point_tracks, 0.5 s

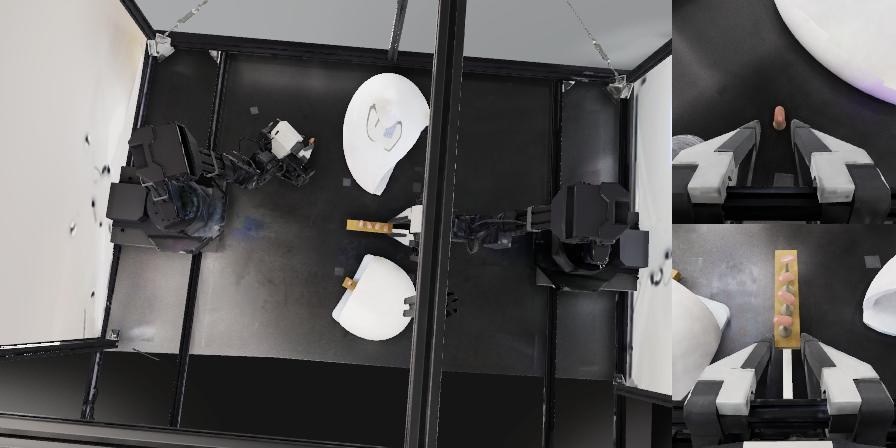R 131 10 1463, -79 0 61, 10 -99 12, 23. L -73 -193 1502, 56 -43 71, 69 71 -11, 25. Camera 1488, -1 -15 -99
0: (437.6, 228.7, 1.389)
1: (391.1, 237.4, 1.460)
2: (392.7, 219.3, 1.466)
10: (274.4, 161.3, 1.417)
11: (312.2, 150.0, 1.500)
12: (299.3, 136.8, 1.505)

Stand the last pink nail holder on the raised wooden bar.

0: (437.7, 228.7, 1.389)
1: (391.6, 232.6, 1.462)
2: (392.4, 224.1, 1.464)
10: (279.6, 158.6, 1.424)
11: (317.6, 147.3, 1.505)
12: (304.4, 133.9, 1.511)
